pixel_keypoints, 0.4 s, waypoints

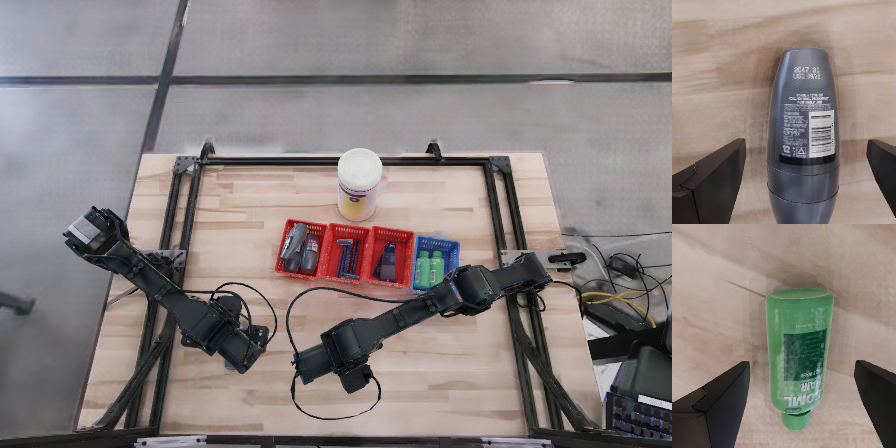R -2 307 963, -14 37 92, -91 32 -26, 56. L -245 284 978, 1 41 91, 100 8 -5, 64. Camera 1050, -1 -41 -91

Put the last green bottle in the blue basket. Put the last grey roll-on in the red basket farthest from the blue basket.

R505690524513685522482705521 L388665522419680520383674520
